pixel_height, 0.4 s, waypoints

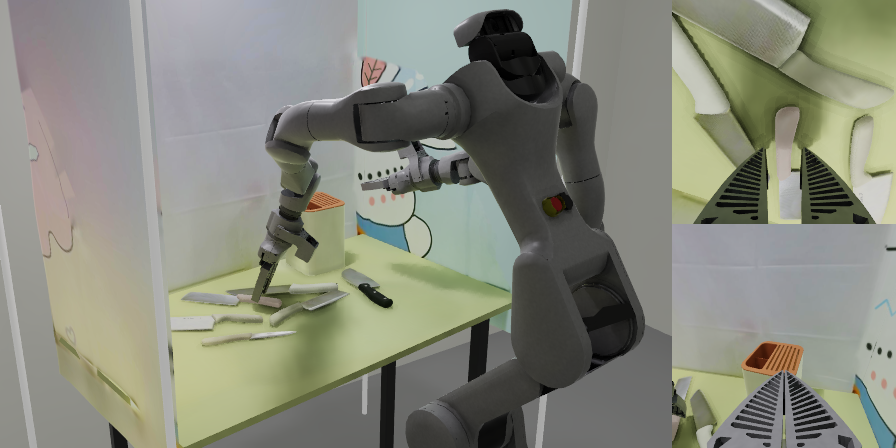R 81 650 2080, -73 34 59, 63 0 77, 0. L -198 886 1905, -34 93 10, -26 0 -96, 45. Base. Camera 917, 0 34 94, 100 0 0

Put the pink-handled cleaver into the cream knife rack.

R366186267500500500500 L260297019499499500455 B500500500
